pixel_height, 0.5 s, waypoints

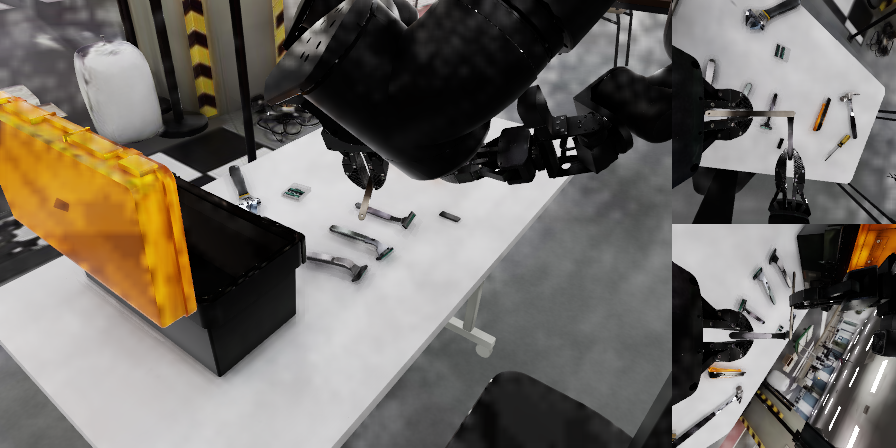R 188 430 803, -83 37 42, 24 -44 87, 15. L 56 417 733, 25 89 38, 94 -13 -31, 12. Camera 544, 0 57 82, 100 0 0

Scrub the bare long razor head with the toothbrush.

R442166114500500500485 L372173132498501501496
